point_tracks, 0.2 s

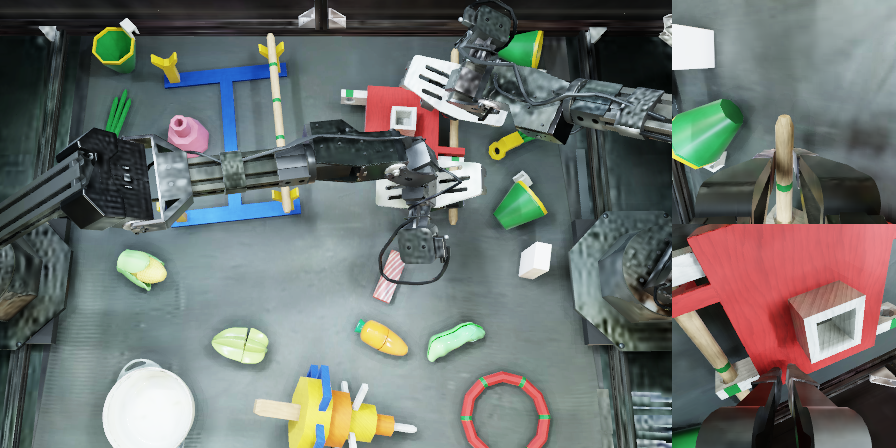R 140 -185 914, -19 -15 97, -91 -35 -23, 2. L 175 -33 909, 49 26 84, -87 8 48, 10. Camera 908, 0 -26 -97
0: (460.1, 96.0, 0.798)
1: (435.6, 103.4, 0.917)
2: (422.8, 97.6, 0.912)
10: (424.3, 175.7, 0.808)
11: (444.1, 202.6, 0.916)
12: (463.3, 200.7, 0.902)

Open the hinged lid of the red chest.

0: (460.1, 97.4, 0.801)
1: (435.5, 104.5, 0.920)
2: (423.4, 99.0, 0.915)
10: (424.2, 185.4, 0.804)
11: (447.2, 210.9, 0.909)
12: (460.2, 209.7, 0.900)
